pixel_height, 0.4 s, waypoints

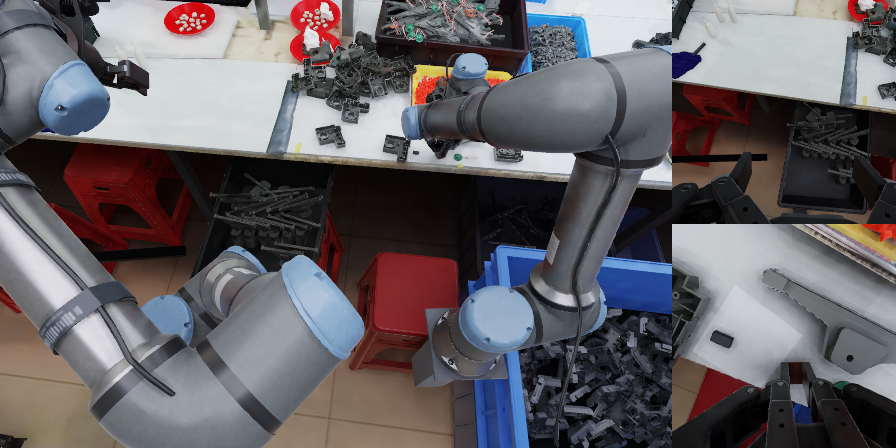R 301 929 745, 0 100 -1, 94 0 33, 15. L -396 504 551, -2 87 49, 100 1 2, 88. Camera 943, -1 88 48, 100 1 0

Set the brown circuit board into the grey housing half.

R440145051500500500488
